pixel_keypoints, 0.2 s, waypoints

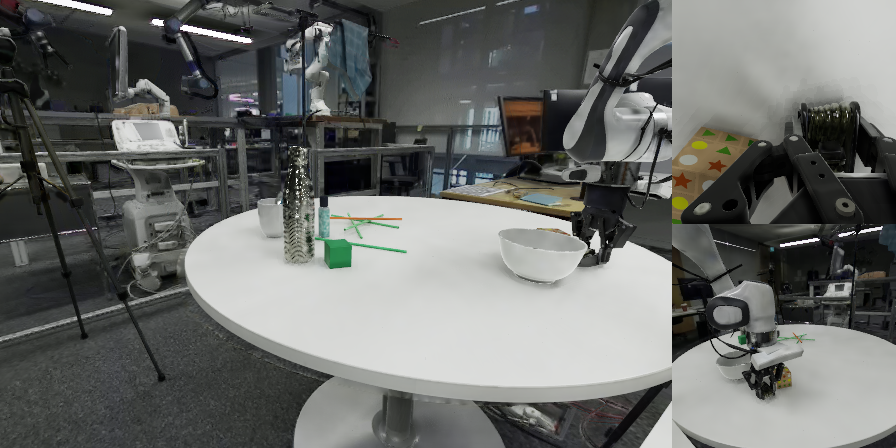R 587 73 771, -1 96 26, 21 26 -94, 42. Camera 285, 1 -96 -27

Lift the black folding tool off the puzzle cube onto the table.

R772454486755531463764535512
